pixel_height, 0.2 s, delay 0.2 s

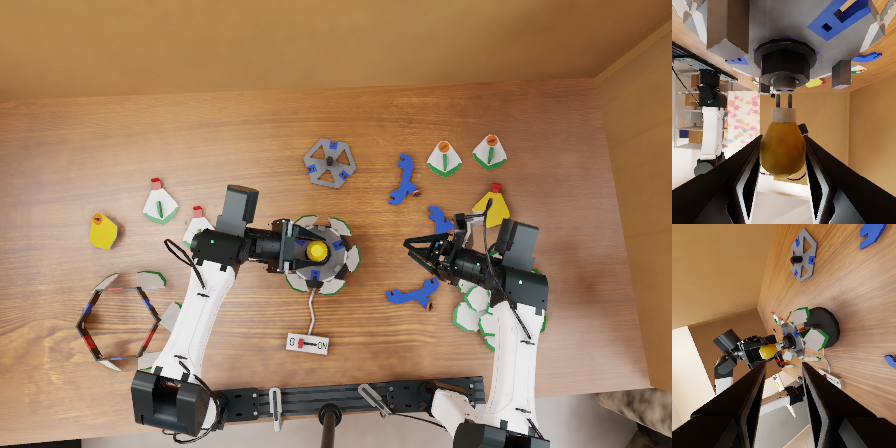R 163 886 64, -82 48 33, 36 86 -36, 36. L -27 908 59, 90 43 -8, 9 1 100, 40. Camera 1115, 1 99 12, 100 -1 0

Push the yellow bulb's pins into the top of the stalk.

R416248229500500500501 L318251198500500500460
